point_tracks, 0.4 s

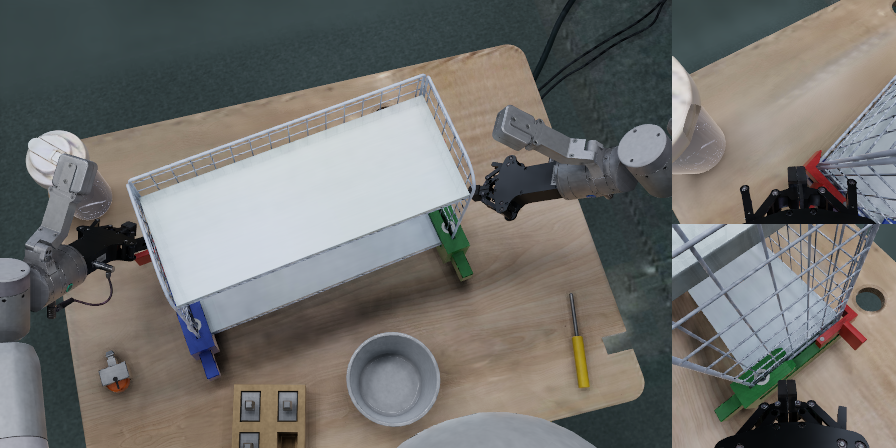R 199 -44 1169, -73 12 68, 23 -89 40, 0. L -293 9 1173, 34 -32 89, 93 25 -26, 0. Camera 1217, 0 -31 -95
0: (554.2, 180.1, 1.088)
1: (476.1, 199.3, 1.165)
2: (478.4, 186.9, 1.173)
10: (76.7, 260.4, 1.066)
11: (135.0, 231.9, 1.170)
12: (122.7, 228.3, 1.175)

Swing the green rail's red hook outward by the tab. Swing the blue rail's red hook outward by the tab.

0: (545.3, 163.9, 1.096)
1: (469.0, 182.7, 1.176)
2: (472.0, 170.9, 1.184)
10: (76.6, 260.5, 1.066)
11: (134.9, 231.8, 1.170)
12: (122.7, 228.2, 1.175)
